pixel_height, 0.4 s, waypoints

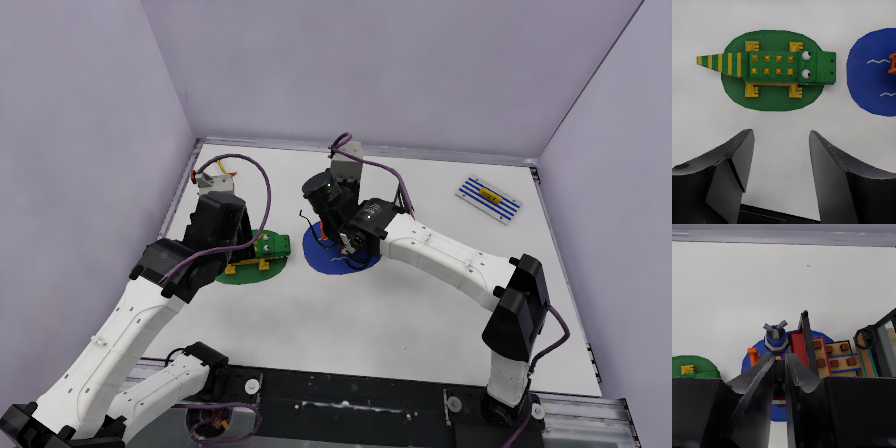R 24 621 503, 3 38 92, 100 2 -5, 7. L -194 644 385, -9 65 75, 99 -4 15, 50. Camera 882, 2 83 56, 100 -3 0

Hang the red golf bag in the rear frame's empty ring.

R338196246498499497493 L233243238500500500501
